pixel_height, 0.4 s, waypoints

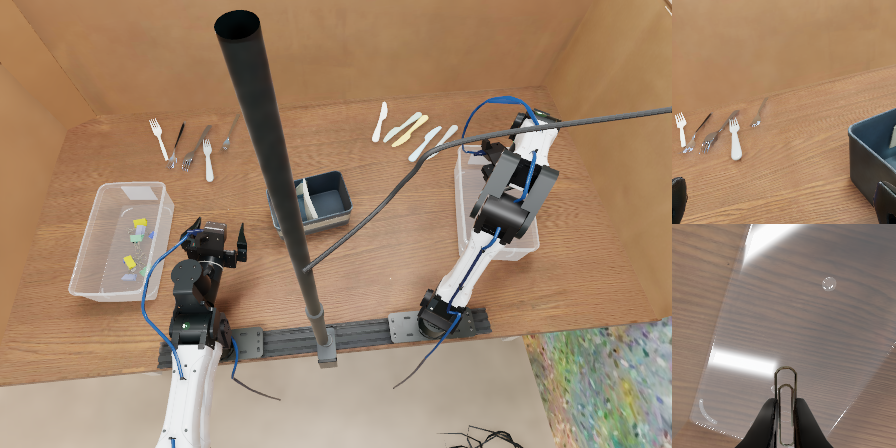R 389 859 538, -5 100 0, 95 4 30, 9. L -282 784 405, 5 12 99, 98 19 -7, 93. Camera 965, -2 89 46, 100 2 0

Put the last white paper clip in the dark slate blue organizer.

R496184127506500497495 L221225182500500500500
